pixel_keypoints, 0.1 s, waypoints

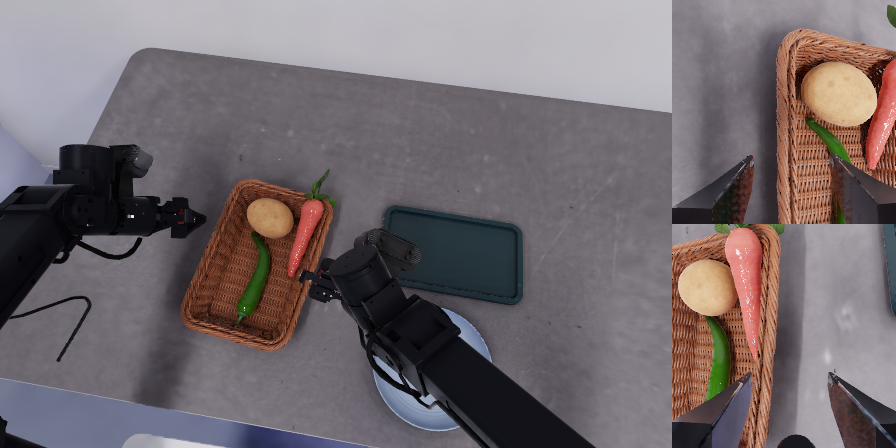R 7 87 681, -30 -16 94, 86 38 34, 49. L -243 -7 722, 49 2 87, 87 3 -49, 49. Camera 773, 0 -43 -90

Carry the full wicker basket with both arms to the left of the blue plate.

R514597536471566535506589528 L299467536375490527350490525
